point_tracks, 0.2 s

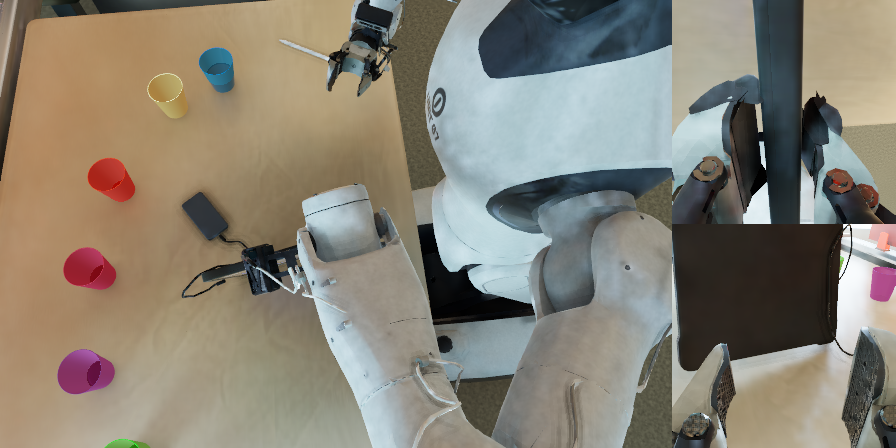R 16 -270 937, -30 79 -53, -94 -33 3, 56. L -30 33 785, -17 9 98, -28 -96 4, 17. Camera 993, 0 -35 -94
0: (360.8, 50.3, 1.000)
1: (362.6, 93.2, 0.936)
2: (326.2, 80.7, 0.938)
10: (328.9, 239.9, 0.667)
11: (314.5, 233.3, 0.786)
12: (320.7, 254.7, 0.784)

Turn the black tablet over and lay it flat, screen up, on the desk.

0: (361.3, 50.3, 1.004)
1: (363.5, 92.8, 0.939)
2: (327.0, 81.2, 0.942)
10: (321.6, 255.0, 0.656)
11: (313.6, 251.5, 0.775)
12: (315.2, 263.8, 0.774)
